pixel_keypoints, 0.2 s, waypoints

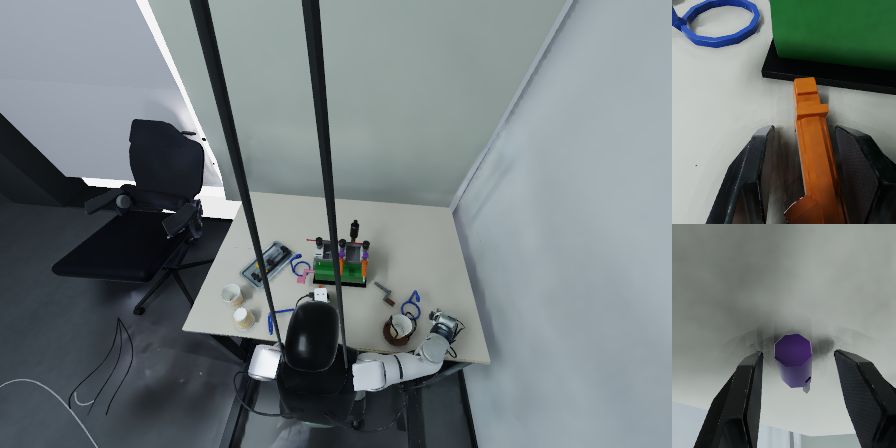R 404 377 1006, 18 28 94, -88 -39 28, 41. L -63 294 1068, -9 -35 93, 100 -6 8, 37. Camera 1026, 2 -63 -77

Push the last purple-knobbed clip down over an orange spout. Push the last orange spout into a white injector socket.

R608646501607646502595638499 L486632500491603499481605501
